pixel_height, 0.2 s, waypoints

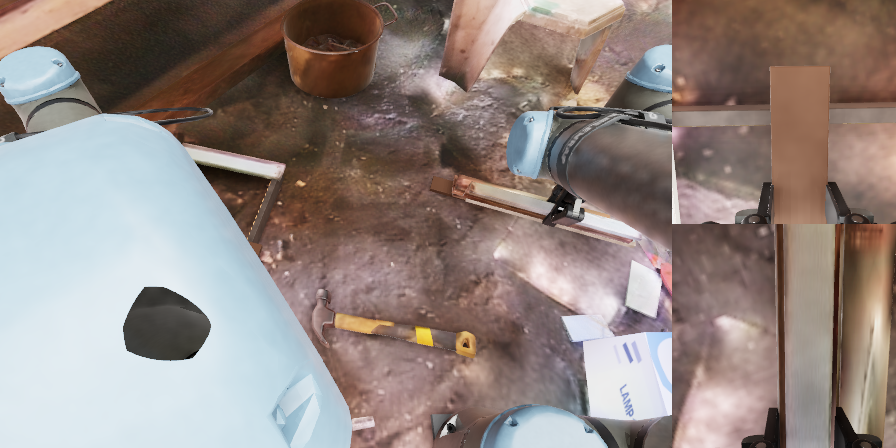R 407 618 394, 0 100 0, 32 0 95, 36. L -317 605 351, 0 100 -1, 25 1 97, 36. Camera 701, 2 86 51, 100 -2 0

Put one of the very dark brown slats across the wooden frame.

R548204081500499499488 L150229079500500500487
